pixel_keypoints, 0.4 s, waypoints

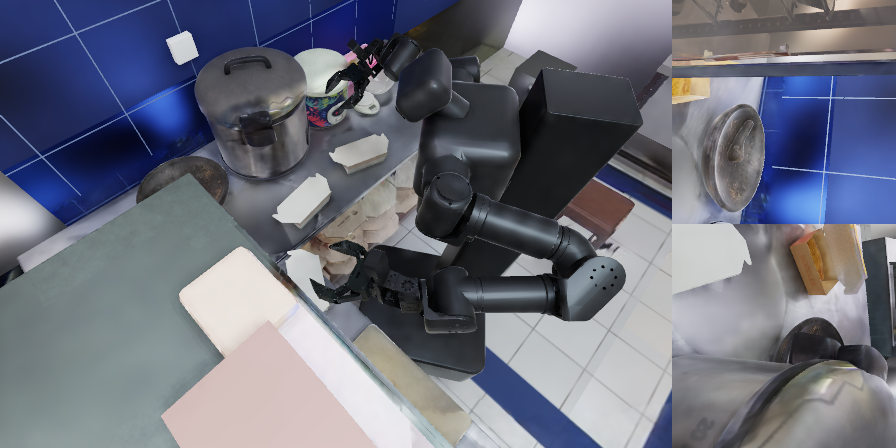R -25 -434 1305, -72 65 22, -51 -73 46, 95. L -55 92 888, -85 -26 45, 47 -76 45, 95. Camera 1194, 0 -53 -84

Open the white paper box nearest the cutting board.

R493331498483383488462359482
